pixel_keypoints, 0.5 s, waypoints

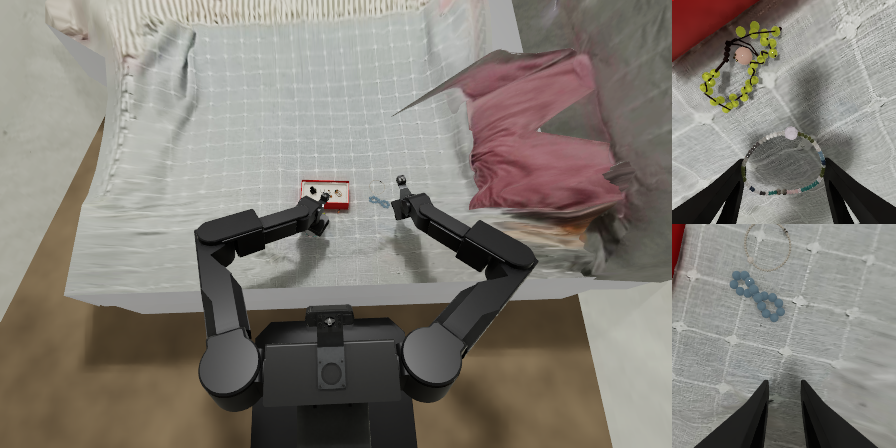R 228 -51 1250, -11 5 99, 96 -27 12, 25. L -83 15 1273, -1 39 92, 87 46 -18, 58. Camera 1235, 1 -38 -93

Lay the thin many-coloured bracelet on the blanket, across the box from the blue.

R575473500557481499571475500 L443454527455482527440470524
